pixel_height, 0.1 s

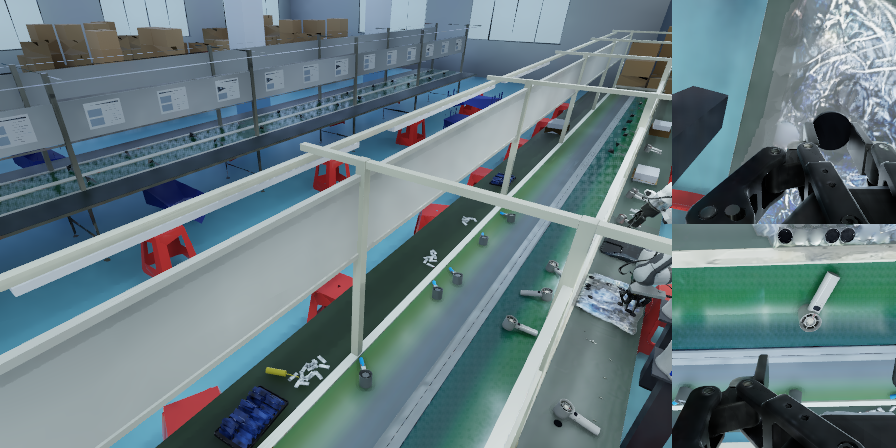R 1542 1057 1830, -36 89 27, -64 -2 -77, 88. L 1491 1378 1552, -1 100 -6, -91 2 41, 29. Camera 1449, 0 49 87, 100 0 0

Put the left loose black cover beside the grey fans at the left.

L623306095494483498490
